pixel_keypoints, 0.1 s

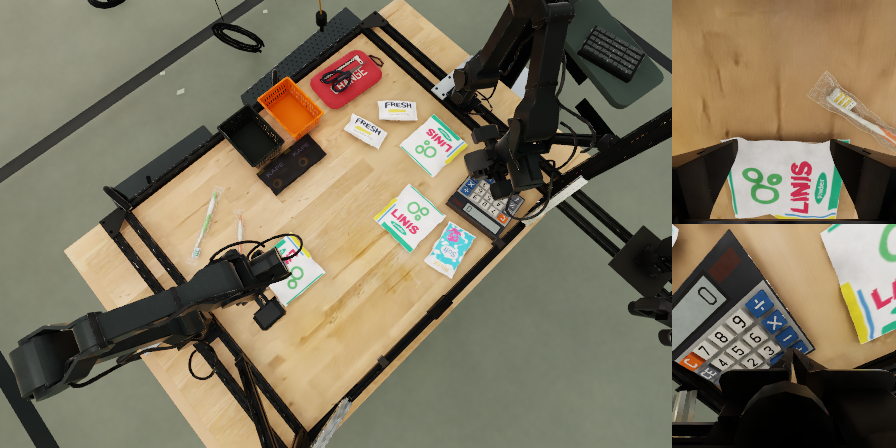R 390 -135 910, 1 23 97, -21 -95 23, 0. L -187 157 817, 2 23 97, -65 -73 19, 77. Camera 888, 0 -25 -97

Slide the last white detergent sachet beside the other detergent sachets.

R668415485648448487646436487 L411595533411575529437623527
